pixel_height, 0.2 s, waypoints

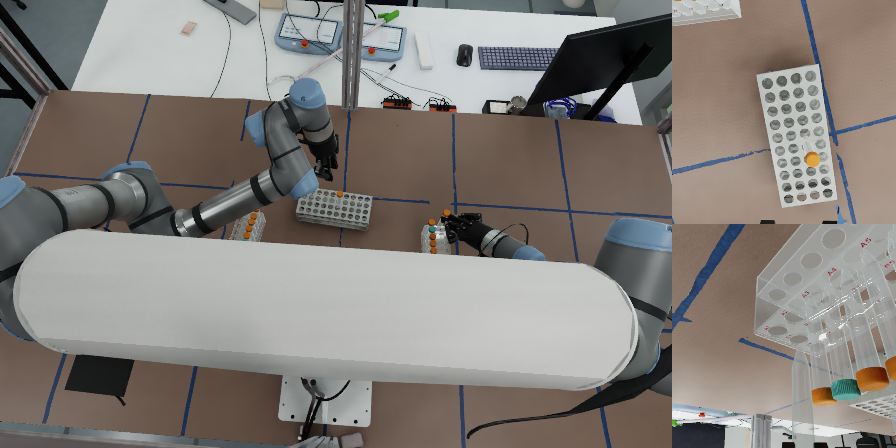R 340 1222 578, -50 55 67, -81 -3 -58, 15. L -12 1091 666, 17 98 -6, 33 0 94, 36. Camera 1394, 0 91 42, 100 0 0

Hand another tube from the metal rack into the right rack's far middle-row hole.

R445222148500500500485 L327173294497486488501
